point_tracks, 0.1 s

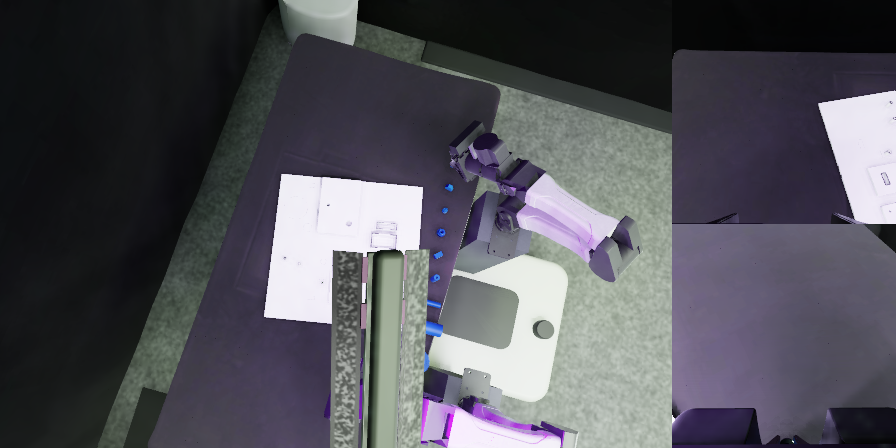R 318 -160 1364, -49 -36 79, 72 -68 14, 9. L 14 336 1080, -71 -7 70, 28 -94 20, 73. Camera 1338, 1 -20 -98
0: (487.9, 177.0, 1.269)
1: (451.4, 167.8, 1.362)
2: (458.9, 160.5, 1.366)
10: (387.0, 400.1, 0.996)
11: (348.9, 360.7, 1.089)
12: (336.6, 404.9, 1.071)

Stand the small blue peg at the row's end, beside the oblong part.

0: (488.0, 178.6, 1.276)
1: (453.3, 168.4, 1.371)
2: (458.4, 163.5, 1.374)
10: (387.0, 400.0, 0.996)
11: (348.9, 360.7, 1.089)
12: (336.6, 404.9, 1.071)
